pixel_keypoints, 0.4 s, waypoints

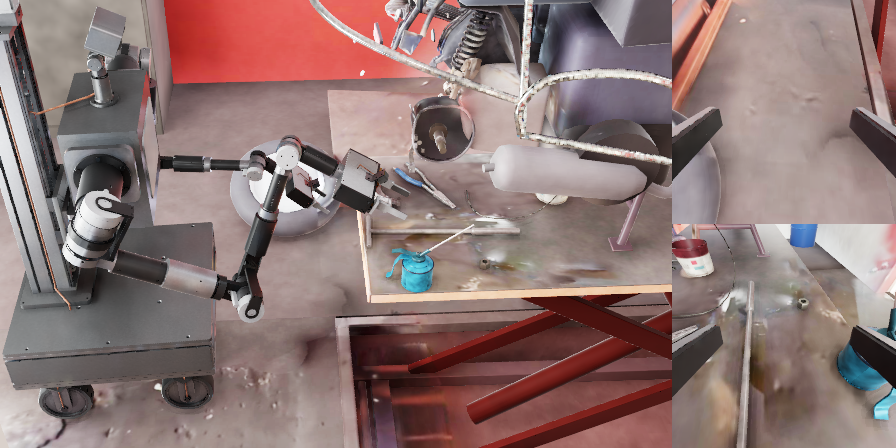R 154 -48 1938, 88 44 17, -14 60 -79, 82. L -40 -72 2812, 71 48 51, 13 63 -77, 82. Base. Camera 1297, 0 -78 -62

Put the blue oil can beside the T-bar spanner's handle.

R520471458566500462554545459 L462441500 B500500500
